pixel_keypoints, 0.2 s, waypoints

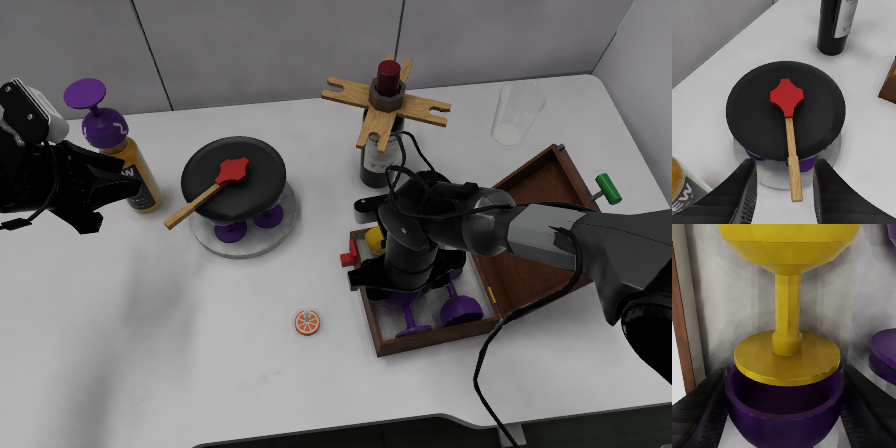R 87 89 692, 0 47 88, 98 -19 10, 56. L -247 -55 581, 57 -11 82, 67 63 -38, 29. Camera 694, 0 -51 -86

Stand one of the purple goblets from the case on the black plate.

R577531480541597484588582483 L172436500298450499274408502
